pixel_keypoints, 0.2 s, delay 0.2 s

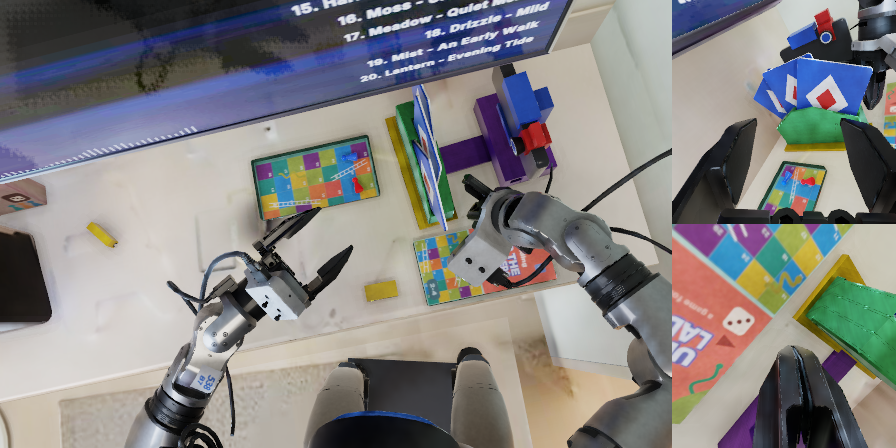R 186 -14 816, -19 -4 98, -82 -55 -18, 0. L -8 11 705, 76 -65 5, 61 74 28, 57. Camera 850, -12 -18 -98

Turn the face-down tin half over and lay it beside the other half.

R682486504643490503632478503 L415614500514552501472475499
